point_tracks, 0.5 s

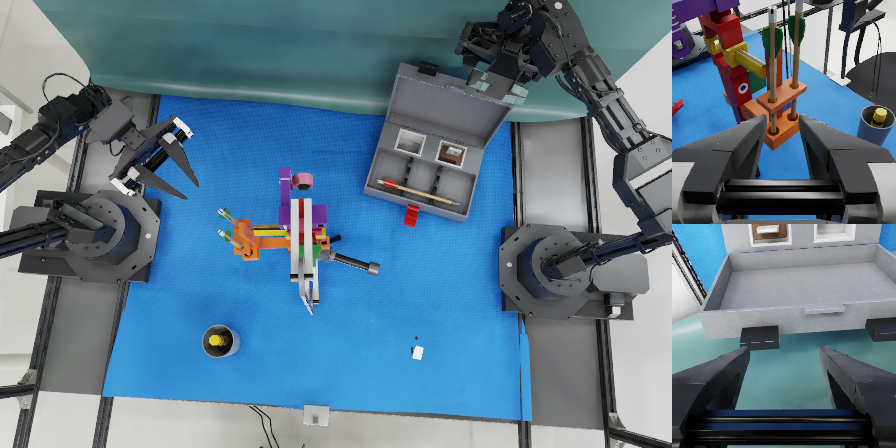R 274 -273 872, -5 20 98, -94 -34 2, 51. L -249 -60 799, 73 68 7, -67 73 -14, 23. Camera 1047, 1 -25 -97
0: (512.9, 36.9, 0.754)
1: (504.4, 81.4, 0.871)
2: (467.5, 68.5, 0.872)
10: (133.6, 138.6, 0.791)
11: (178.6, 197.6, 0.796)
12: (196.9, 179.2, 0.802)

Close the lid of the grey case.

0: (518.2, 40.3, 0.769)
1: (512.7, 80.9, 0.886)
2: (475.4, 70.1, 0.889)
10: (127.7, 136.4, 0.790)
11: (172.6, 195.7, 0.796)
12: (191.2, 177.0, 0.801)
